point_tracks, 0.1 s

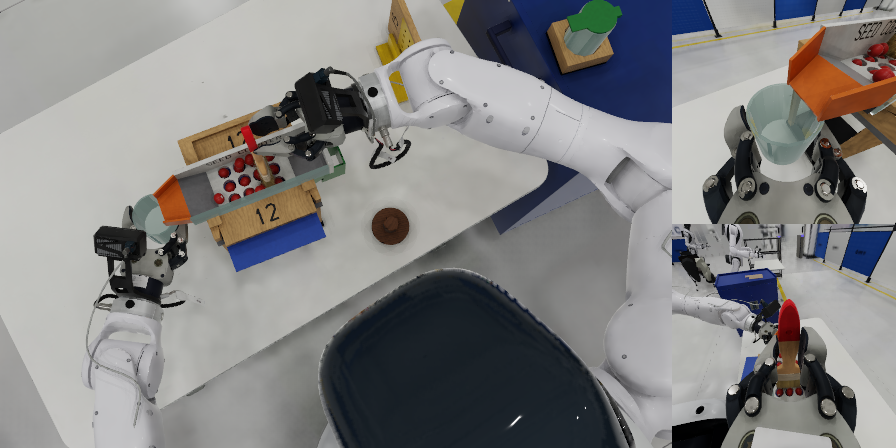R -102 -111 964, -95 30 1, -30 -94 18, 26. L -274 -17 1149, 14 -92 37, 99 12 -7, 75. Camera 1314, 0 -19 -98
0: (345.7, 111.8, 0.963)
1: (263.5, 155.6, 0.960)
2: (253.8, 123.5, 0.968)
10: (143.1, 286.1, 1.105)
11: (190.8, 217.0, 1.146)
12: (131.9, 209.8, 1.153)

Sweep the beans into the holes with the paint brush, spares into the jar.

0: (331.5, 117.2, 0.961)
1: (246.4, 152.3, 0.960)
2: (242.2, 138.2, 0.964)
10: (143.1, 286.1, 1.104)
11: (178.4, 215.5, 1.147)
12: (144.2, 211.3, 1.151)
